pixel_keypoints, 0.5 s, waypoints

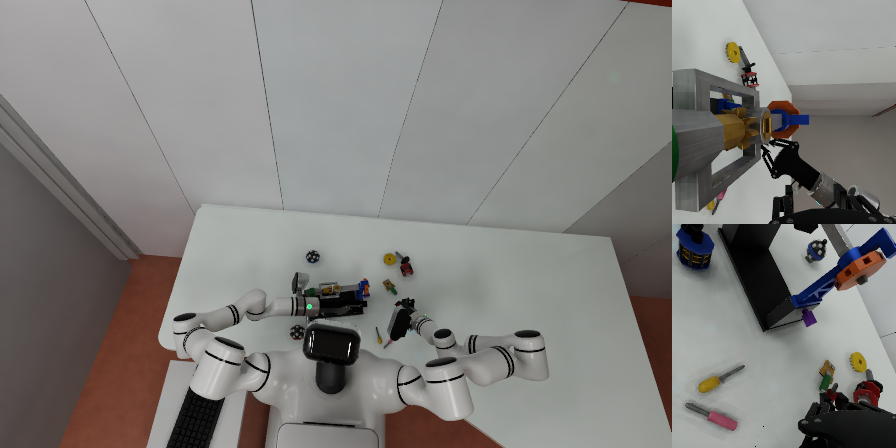R 223 282 1395, -22 -13 97, 32 -94 -5, 11. L 76 263 1274, 97 6 25, 25 -50 -83, 49. Camera 1423, 3 -51 -86

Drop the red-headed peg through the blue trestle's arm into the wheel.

R584642493566629492566621492 L487623500528618497521630503
